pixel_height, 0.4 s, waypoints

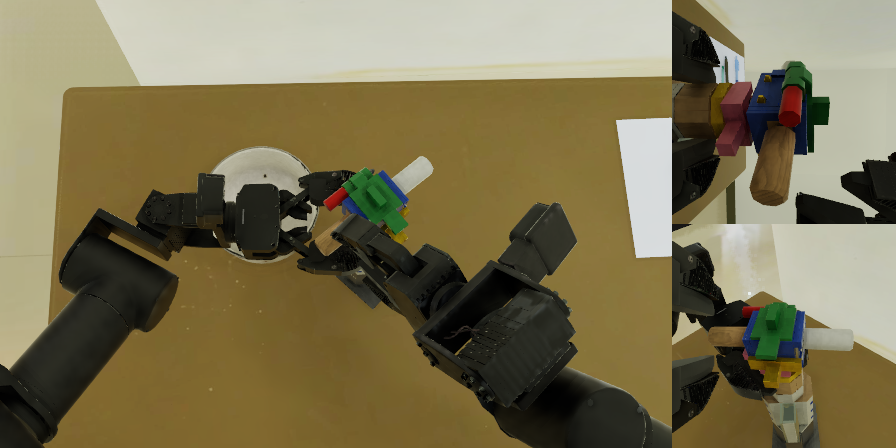R 22 850 207, -49 72 49, 48 69 -54, 37. L 45 958 269, 100 2 0, 0 1 -100, 47. Camera 1156, 0 96 27, 100 0 0

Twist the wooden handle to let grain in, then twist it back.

R352251303499502502497 L373222198500500500456
